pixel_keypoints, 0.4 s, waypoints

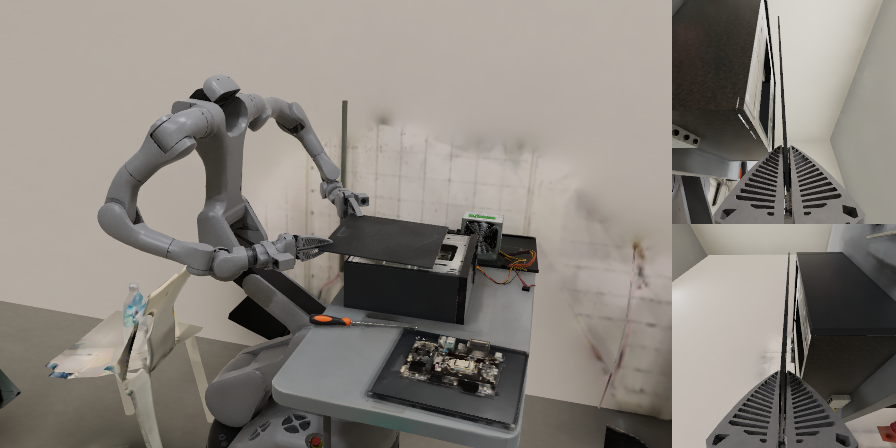R -24 62 1840, 91 -15 39, 0 94 35, 5. L 80 -26 2075, 29 34 -90, 0 -94 -35, 6. Camera 884, 0 -94 -34

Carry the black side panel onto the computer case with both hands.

R459537506495525506495532505 L512473507525485509525491507
